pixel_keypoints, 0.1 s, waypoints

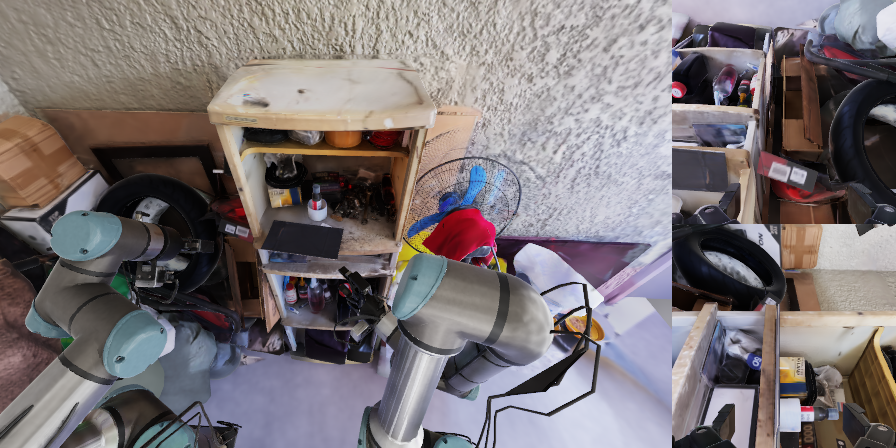R 14 158 814, -65 -55 53, 0 -70 -72, 87. L -368 60 710, 3 14 99, -100 -3 3, 87. Camera 705, 0 -70 -71

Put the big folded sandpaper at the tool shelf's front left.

R533623496504595501506563492 L330530500337533499381536500
